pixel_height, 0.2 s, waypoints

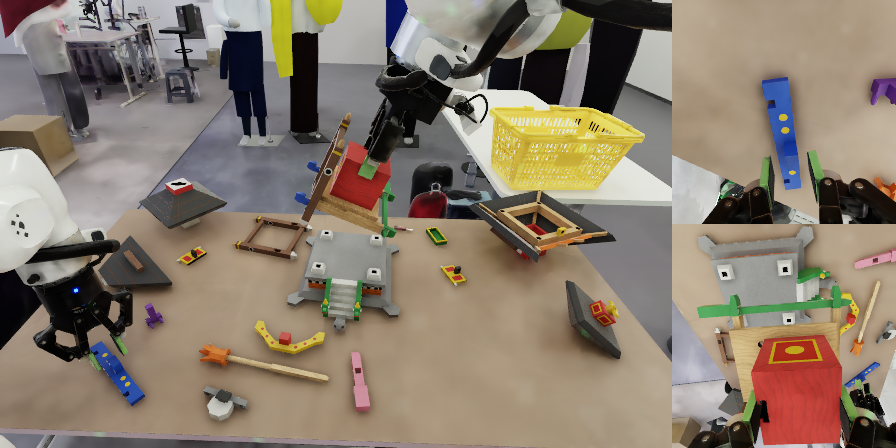R 56 265 554, -36 93 5, -11 1 -99, 69. L -366 536 377, 18 97 -16, 64 1 76, 36. Camera 577, 1 57 82, 100 -2 0

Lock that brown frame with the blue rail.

R366163312500500500460 L111357035500500499499
